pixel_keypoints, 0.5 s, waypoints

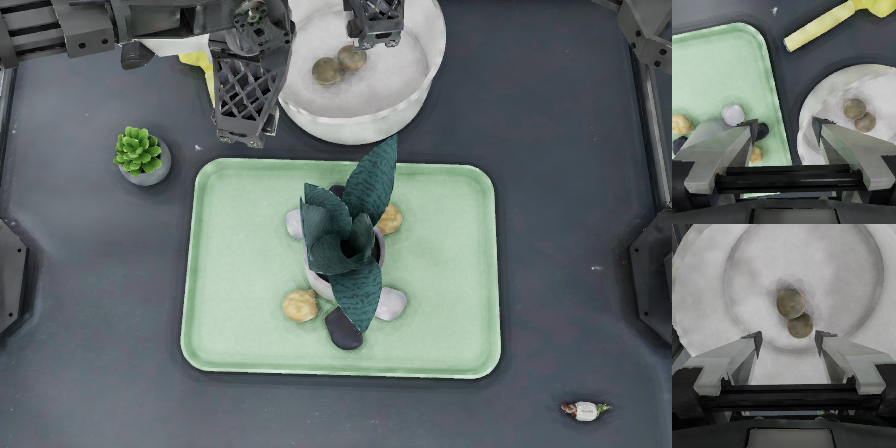R 24 -245 802, -14 29 95, 20 94 -26, 54. L -77 -130 717, -2 28 96, 18 -94 28, 54. Camera 791, 1 -28 -96

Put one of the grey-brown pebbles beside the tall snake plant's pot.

R533170598511217585523292584 L420237500439277501424372499
